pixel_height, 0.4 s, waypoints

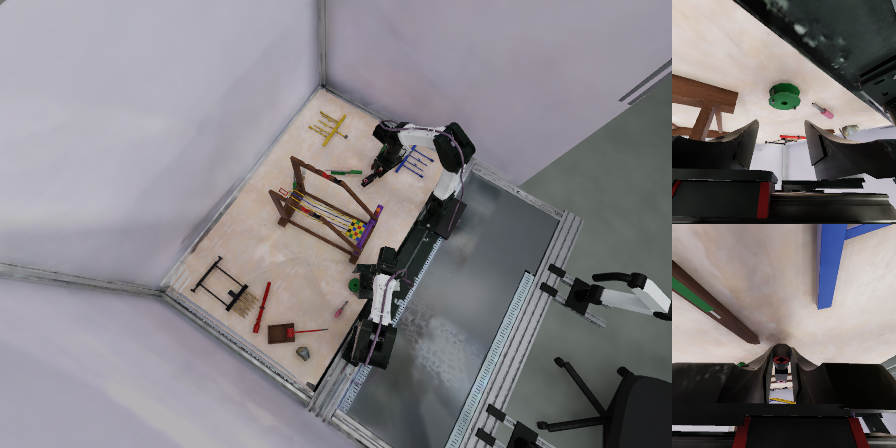R 195 1273 606, -7 99 -11, 64 -4 -77, 25. L 87 1236 128, -22 98 0, 1 0 -100, 72. Camera 1298, 1 96 28, 100 -1 0

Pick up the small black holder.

R377173018501503504475 L357283062500500500499
